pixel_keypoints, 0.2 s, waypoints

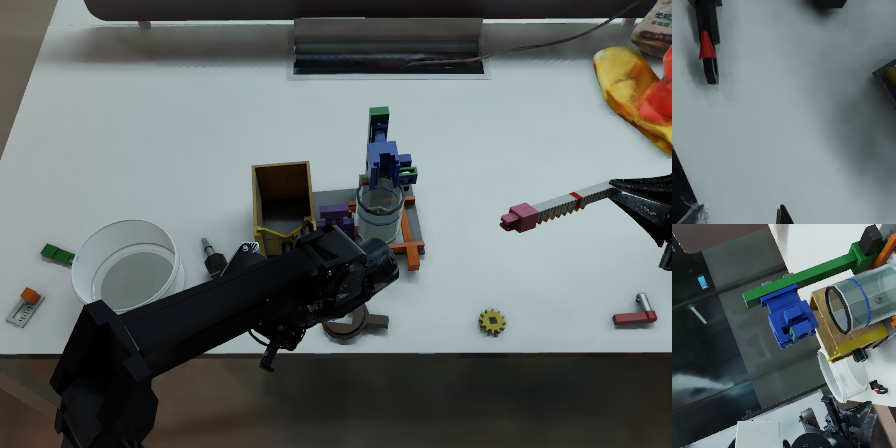R 340 -40 719, -83 -32 46, 1 81 58, 14. L -84 120 824, -43 22 87, 41 -82 41, 24. Camera 852, 0 -51 -86

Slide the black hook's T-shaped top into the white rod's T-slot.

R877499500783440506778462494 L468619505434615499423653499
